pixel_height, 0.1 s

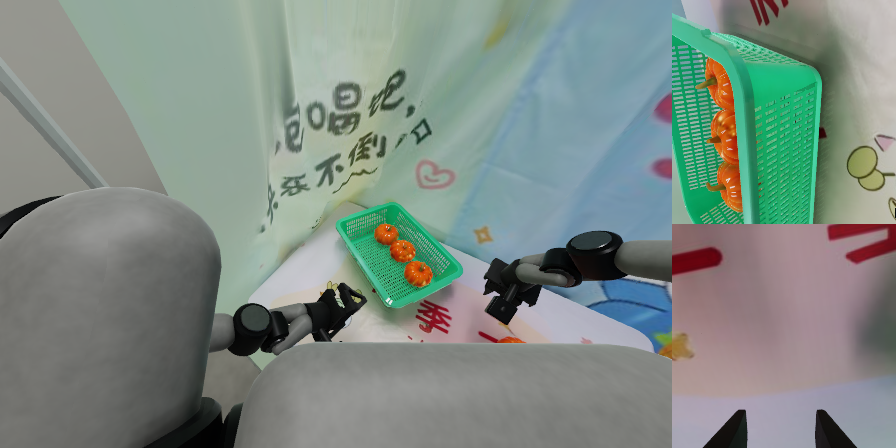R 399 550 283, 1 99 11, -75 -6 66, 27. L 40 538 235, 73 58 36, -52 81 -26, 89. Base. Camera 686, 1 72 69, 100 -1 0

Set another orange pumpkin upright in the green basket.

R498300137499496501502 L351312147500500500501 B500500500
